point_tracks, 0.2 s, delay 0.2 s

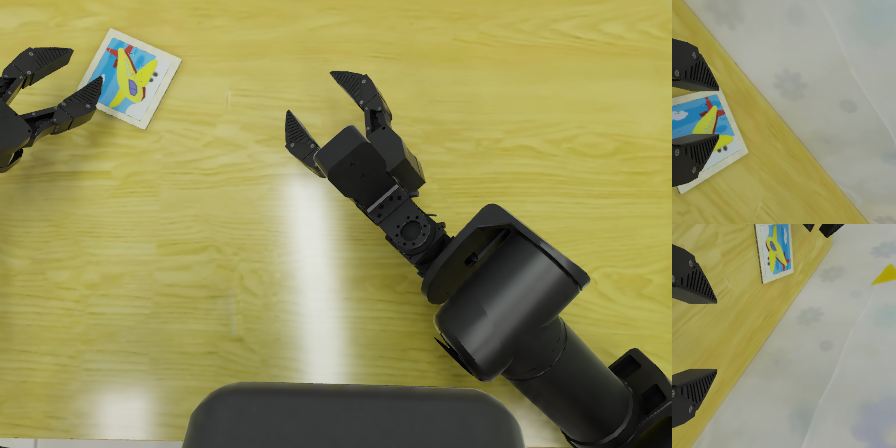R -22 -145 787, -46 -64 61, 75 -65 -11, 63. L -315 -184 820, 42 -58 70, 72 68 14, 42. Camera 857, -2 -17 -99
0: (367.2, 160.1, 0.713)
1: (290.7, 124.0, 0.792)
2: (343.6, 76.8, 0.783)
10: (2.9, 120.0, 0.736)
11: (97.4, 91.3, 0.824)
12: (58.5, 55.3, 0.815)

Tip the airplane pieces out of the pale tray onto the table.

0: (320.9, 141.0, 0.719)
1: (255.7, 116.0, 0.805)
2: (287.9, 70.4, 0.792)
10: (-7.3, 102.1, 0.741)
11: (83.2, 79.5, 0.834)
12: (59.6, 50.1, 0.825)
